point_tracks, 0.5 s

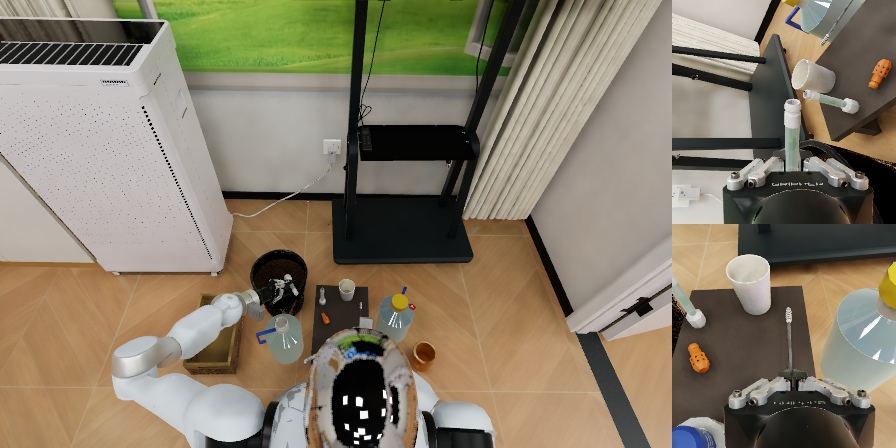R 95 406 1401, 2 3 100, 100 9 -2, 4. L -168 230 1394, 64 -18 74, -17 91 37, 15. Camera 1549, 2 -63 -78
0: (362.0, 335.9, 1.281)
1: (357.2, 327.0, 1.402)
2: (363.4, 327.6, 1.401)
10: (268.9, 292.9, 1.305)
11: (292.4, 286.7, 1.400)
12: (293.6, 279.2, 1.387)

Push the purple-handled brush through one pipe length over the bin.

0: (367.5, 350.6, 1.142)
1: (352.9, 346.3, 1.252)
2: (359.3, 346.5, 1.258)
10: (269.0, 293.0, 1.304)
11: (292.7, 285.2, 1.398)
12: (293.3, 280.8, 1.390)
